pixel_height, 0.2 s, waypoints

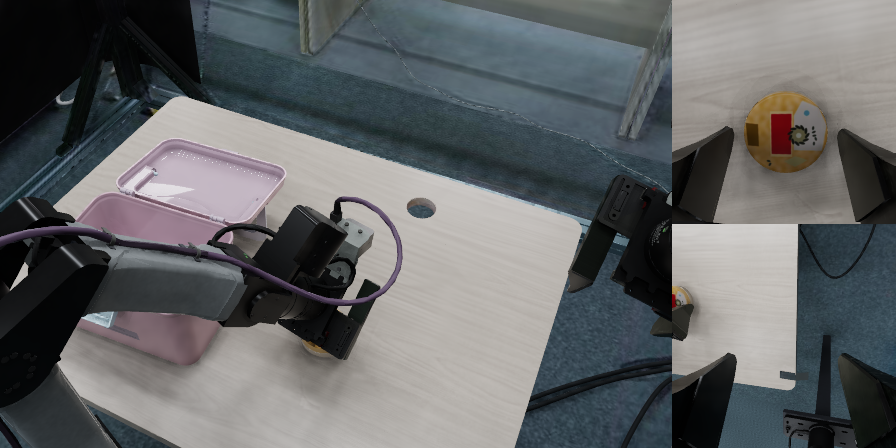R 274 512 380, 3 86 51, 87 23 -43, 83. L -16 736 509, 38 76 52, 81 0 -59, 87. Camera 771, 0 73 68, 100 0 0

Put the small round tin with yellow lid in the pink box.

R580268251511501513499 L326330018499500501498
